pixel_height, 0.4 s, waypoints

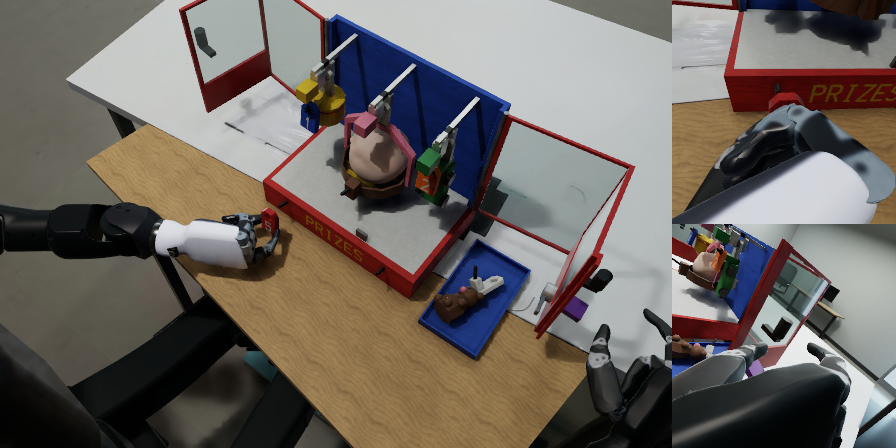R 342 628 262, -18 -1 98, 85 -50 15, 41, tips -22 102 165, -25 162 181, -27 98 112, -47 103 114, -63 103 107. L -111 783 499, 62 50 60, 72 -6 -69, 29, tips 48 108 158, 49 161 162, 42 111 102, 62 113 95, 78 117 89. Camera 821, 0 84 54, 100 0 0

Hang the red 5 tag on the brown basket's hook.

R624325193500500500505t500501500i500500500l500500500 L317224110490502504471
